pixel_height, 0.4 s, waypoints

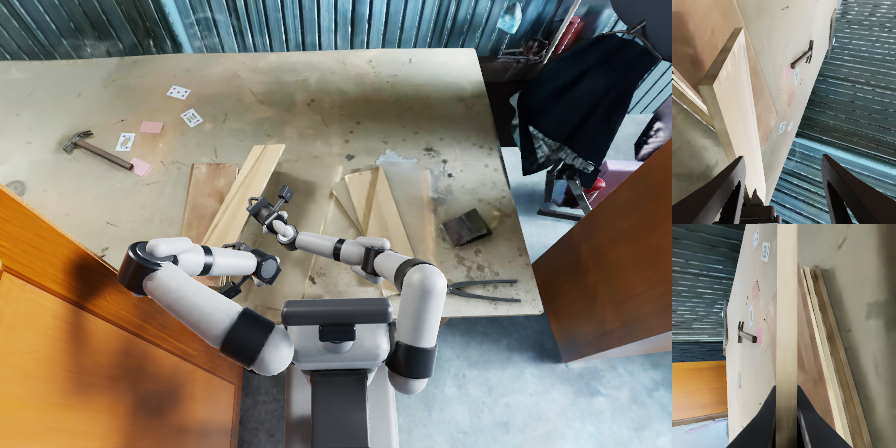R -289 1147 684, -58 37 73, 39 91 -15, 10. L -314 1066 468, -75 39 54, -39 -91 12, 49. Camera 1292, -1 89 46, 100 2 0

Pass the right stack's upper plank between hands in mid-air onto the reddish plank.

R252201149501500501490 L235256174498500499501
